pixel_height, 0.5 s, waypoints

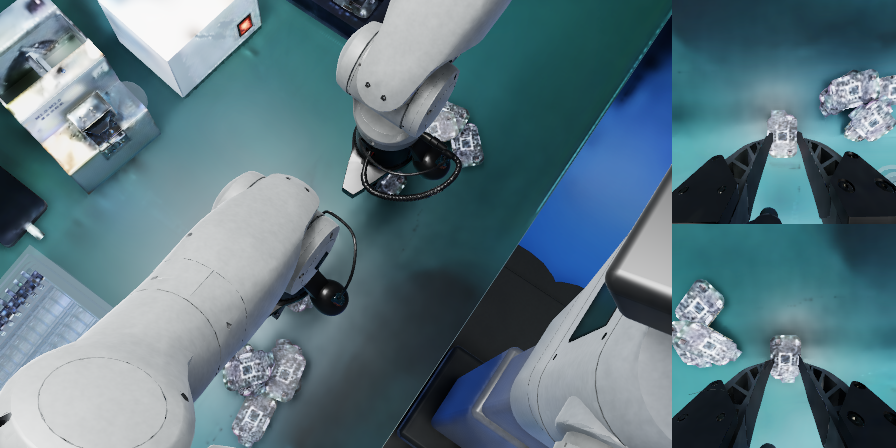R 58 926 335, 0 100 -1, -59 -1 -81, 36. L -56 924 185, 0 100 0, -58 0 -81, 36. Camera 947, 0 96 28, 100 0 0

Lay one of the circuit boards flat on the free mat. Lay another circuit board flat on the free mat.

R382173015501498500512 L291290016500500500512
